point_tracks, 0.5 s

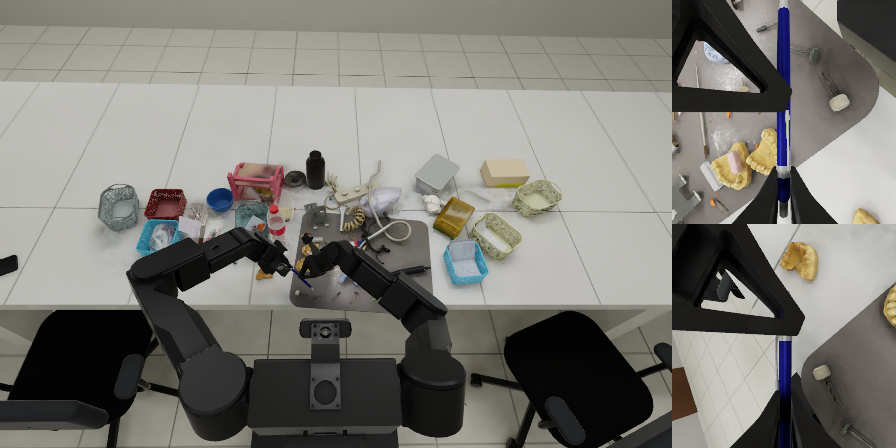R -110 169 1228, -71 53 47, 52 -6 85, 7. L -156 143 1251, 56 47 68, -64 77 -1, 7. Camera 1212, 3 -57 -82
0: (327.9, 257.7, 1.172)
1: (299.9, 276.2, 1.217)
2: (304.7, 274.8, 1.239)
10: (264.3, 252.0, 1.169)
11: (286.5, 270.1, 1.251)
12: (291.7, 263.8, 1.251)

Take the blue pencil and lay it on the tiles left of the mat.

0: (327.9, 257.7, 1.172)
1: (297.1, 277.1, 1.204)
2: (307.3, 274.0, 1.252)
10: (264.6, 251.8, 1.168)
11: (287.6, 269.1, 1.250)
12: (291.5, 264.5, 1.250)
